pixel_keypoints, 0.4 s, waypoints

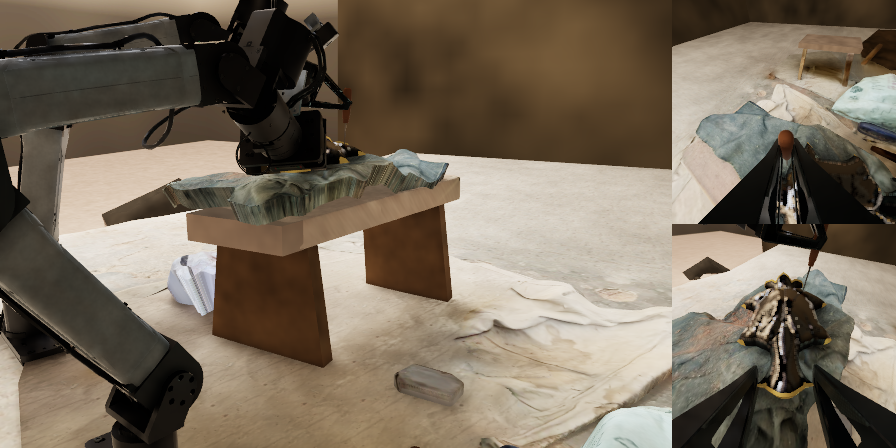R -52 -84 780, 19 24 95, 98 -5 -18, 57. L 11 -195 911, 90 43 3, -9 25 -96, 13. Camera 415, 0 -97 -24

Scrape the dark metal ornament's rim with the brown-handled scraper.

R435356501450411496476407505 L440271538505315535506316520
